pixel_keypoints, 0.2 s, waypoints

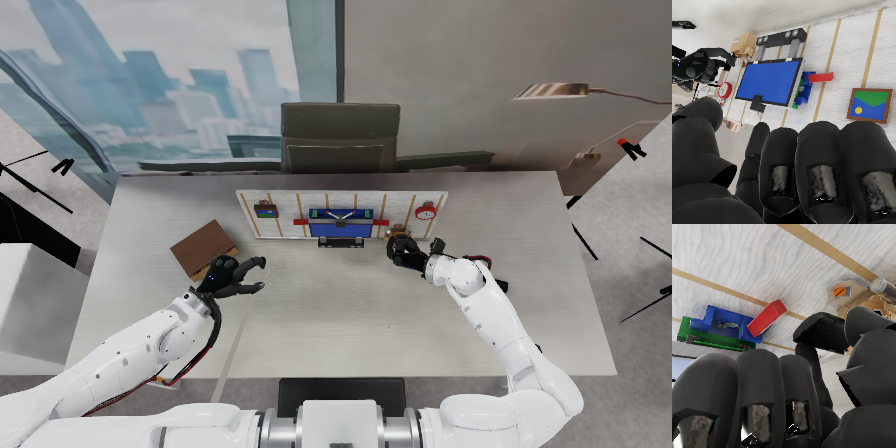R 193 47 1202, 5 -54 84, 100 5 -2, 31, tips -21 -127 194, -12 -167 195, -19 -118 105, -9 -115 98, 5 -116 88. L -188 129 1008, 86 18 47, 2 -95 32, 32, tips -23 135 201, -15 170 194, -13 122 113, 1 121 103, 13 122 91. Camera 1233, -2 -45 -89

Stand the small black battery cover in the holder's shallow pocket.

R568557503561520503567520503t500500500i500500500m500500500 L377567500426559501424594499t501500500i500500500r500500500l500500500
